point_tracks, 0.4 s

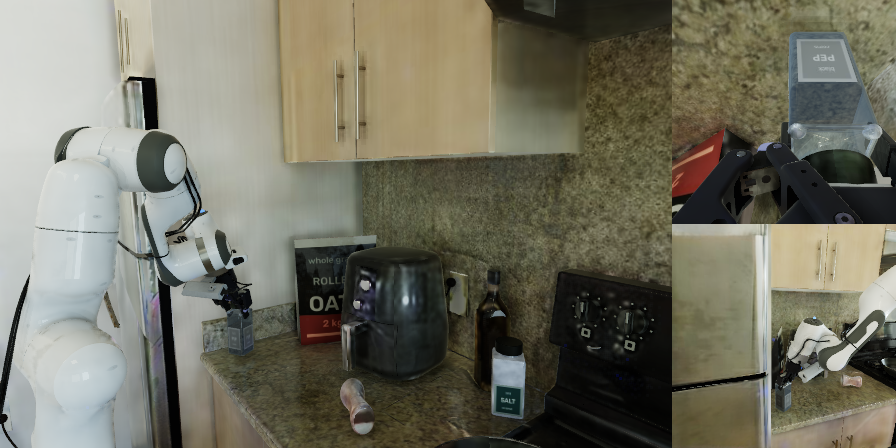R -295 271 1277, 22 85 47, -89 -2 45, 58. Camera 568, -2 -99 -13
0: (224.3, 282.7, 1.221)
1: (248.3, 315.6, 1.260)
2: (227.9, 312.5, 1.295)

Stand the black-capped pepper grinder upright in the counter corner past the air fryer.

0: (225.5, 287.5, 1.238)
1: (243.8, 318.7, 1.288)
2: (234.0, 316.9, 1.305)
